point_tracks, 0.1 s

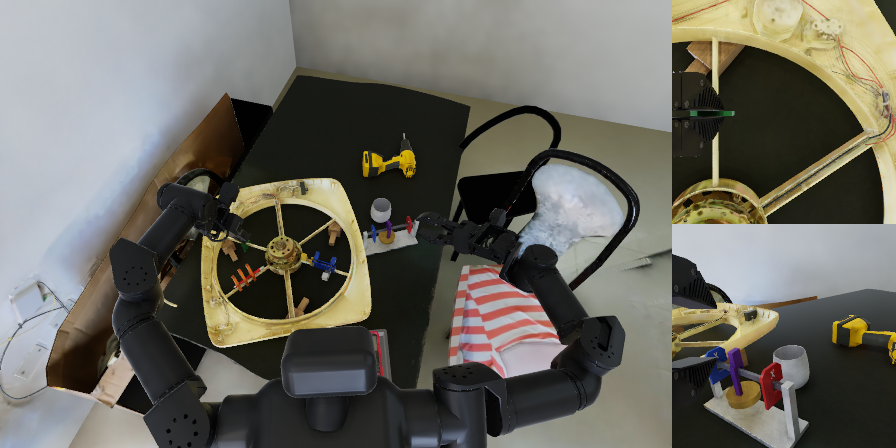R 264 3 1190, -72 -24 65, 25 79 57, 47. L -311 49 1294, 11 35 93, 94 26 -21, 5. Camera 1185, -2 -57 -82
0: (457.8, 235.2, 1.112)
1: (420.4, 216.4, 1.171)
2: (423.1, 233.5, 1.209)
10: (230.0, 226.1, 1.182)
11: (246.5, 239.5, 1.291)
12: (239.9, 237.6, 1.296)

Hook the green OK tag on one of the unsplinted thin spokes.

0: (457.9, 235.2, 1.111)
1: (420.4, 216.2, 1.170)
2: (423.2, 233.7, 1.209)
10: (229.8, 226.5, 1.182)
11: (248.2, 240.1, 1.290)
12: (238.2, 237.1, 1.298)
